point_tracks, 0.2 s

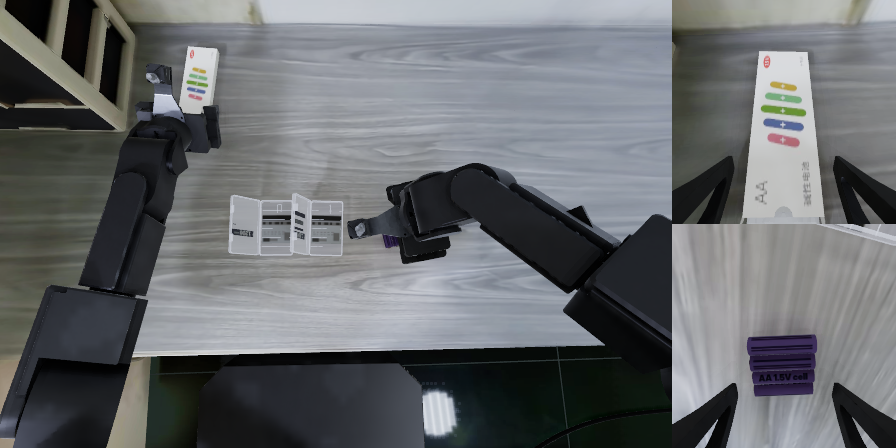R 119 5 619, -3 16 99, -19 -97 15, 73. L -252 -201 656, 5 -65 76, 100 7 0, 78. Base. Camera 636, 3 -17 -98
0: (426.8, 213.4, 0.500)
1: (413.6, 254.7, 0.612)
2: (401.3, 200.2, 0.626)
10: (166.1, 142.3, 0.564)
11: (220.8, 111.8, 0.656)
12: (165.3, 107.6, 0.656)
base: (0.000, 0.000, 0.000)

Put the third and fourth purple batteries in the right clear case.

0: (425.2, 214.7, 0.507)
1: (412.8, 255.6, 0.618)
2: (399.7, 202.0, 0.633)
10: (166.1, 142.4, 0.564)
11: (221.0, 111.9, 0.656)
12: (165.2, 107.7, 0.656)
